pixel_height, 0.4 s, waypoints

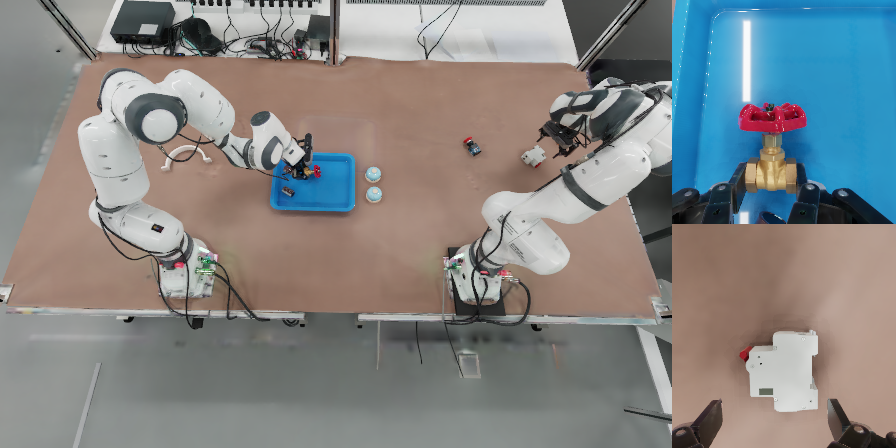R 880 1103 771, -1 100 1, -54 -1 84, 84. L -110 1143 673, 34 94 0, -1 0 -100, 39. Camera 1170, 1 93 37, 100 -1 0

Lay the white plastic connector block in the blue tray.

R546148061499502501500 L307174019500500498462
